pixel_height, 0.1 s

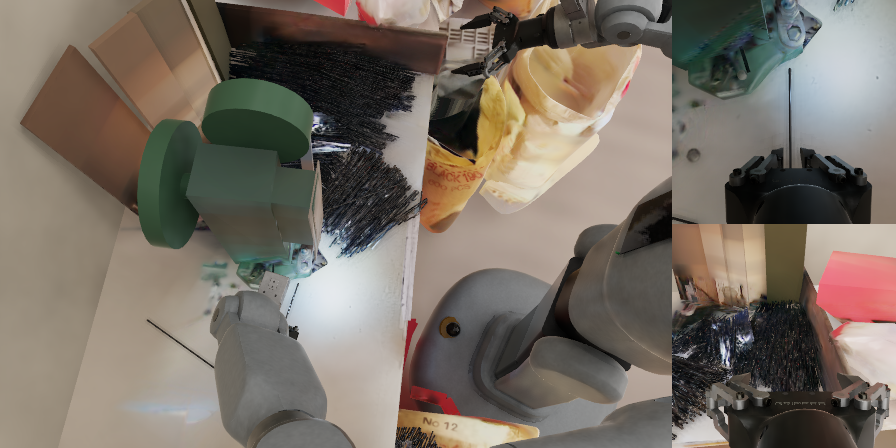R 233 815 647, -80 57 20, 24 -1 97, 102. L -108 1002 130, 4 99 11, 95 0 -31, 21. Camera 1023, 0 94 33, 100 0 0

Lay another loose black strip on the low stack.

L280332017500500500499
